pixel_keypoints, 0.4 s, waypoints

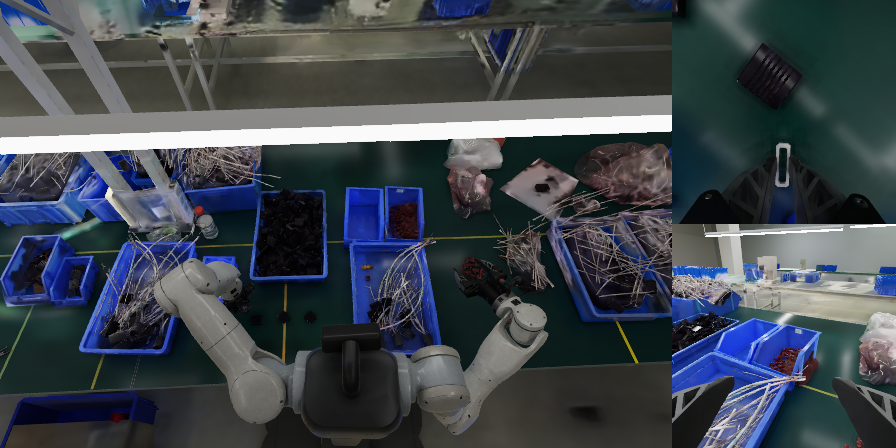R 421 140 1163, -41 -56 72, 90 -36 23, 82. L -353 314 1353, 1 56 83, -71 59 -39, 9. Camera 1321, -1 -56 -83

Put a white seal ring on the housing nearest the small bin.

L398602488404623491408619488
